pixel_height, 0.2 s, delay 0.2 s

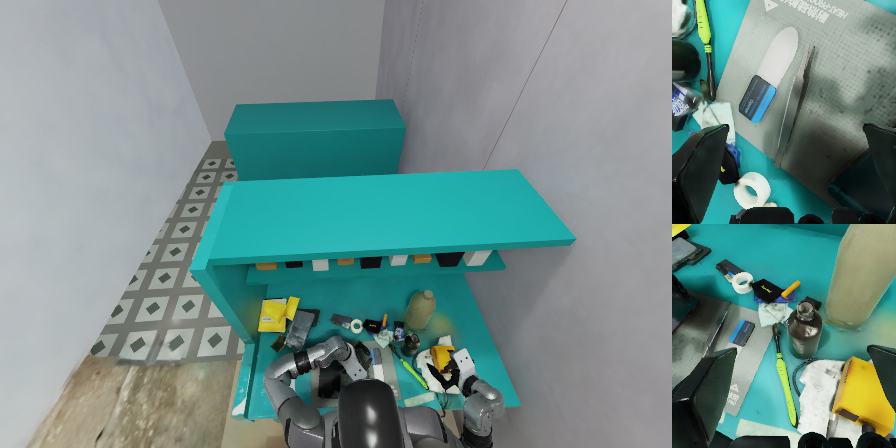R 315 898 250, -39 58 71, 89 5 44, 81. L 73 1017 271, 45 89 -3, -77 37 -52, 81. Camera 1131, 0 74 67, 100 1 0

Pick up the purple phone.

R440359234 L350369074512536531500
